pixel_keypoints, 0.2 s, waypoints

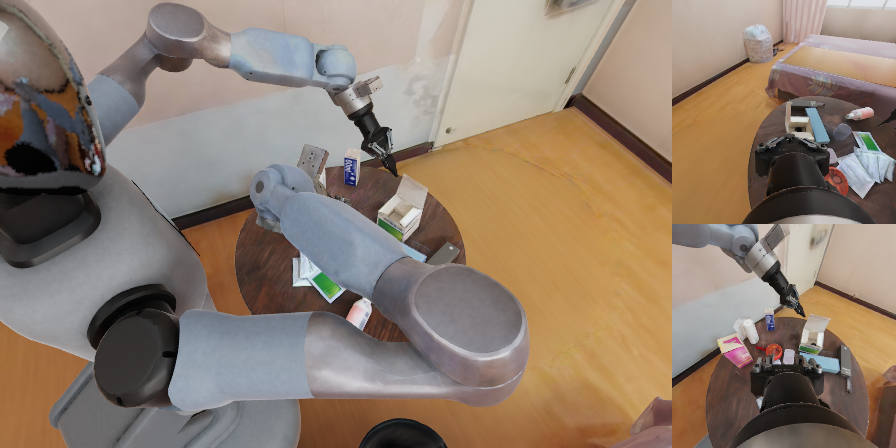R 3 -48 896, 29 0 96, 90 34 -27, 50. L 154 -129 1010, 51 81 29, -68 59 -44, 0. Camera 870, -1 -60 -80

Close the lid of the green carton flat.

R484464500487460501516476499 L545363505565427502571418505
